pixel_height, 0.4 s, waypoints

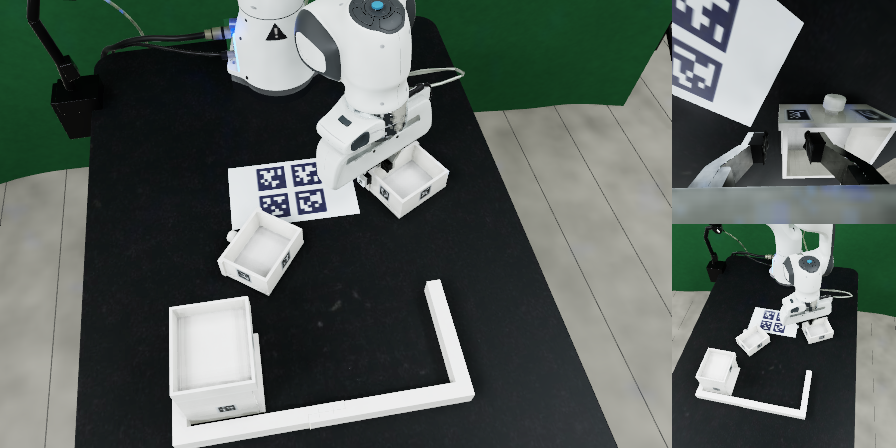R 66 720 582, 5 100 -6, 78 0 62, 35. Camera 776, 0 83 55, 100 0 0

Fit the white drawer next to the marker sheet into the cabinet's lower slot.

R378181036500499501501
